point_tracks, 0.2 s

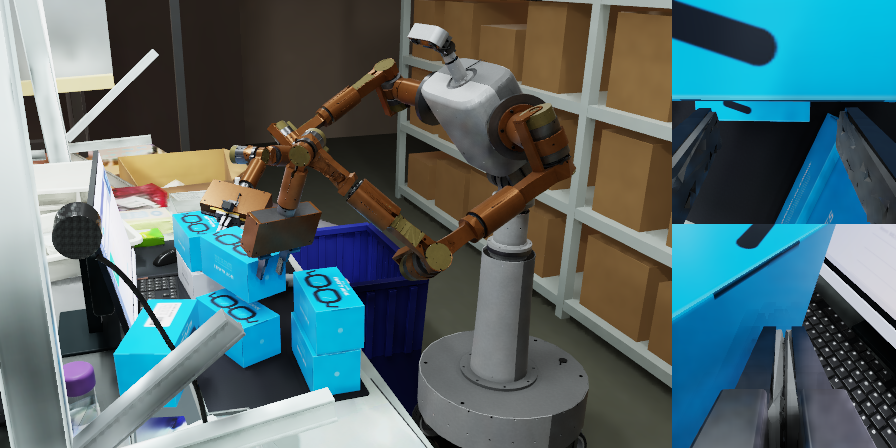R -277 30 1629, -31 73 -61, -95 -25 18, 0. L -139 99 1459, -26 82 51, 76 -16 63, 40. Camera 1279, 0 -94 -34
0: (238.6, 200.5, 1.702)
1: (222.5, 237.8, 1.627)
2: (214.7, 235.7, 1.631)
10: (282.5, 224.2, 1.397)
11: (281.7, 267.9, 1.478)
12: (258.4, 273.6, 1.440)

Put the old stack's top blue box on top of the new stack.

0: (242.0, 197.1, 1.711)
1: (226.9, 233.8, 1.635)
2: (218.9, 231.8, 1.638)
10: (285.6, 219.7, 1.406)
11: (284.5, 263.0, 1.487)
12: (261.1, 268.3, 1.450)
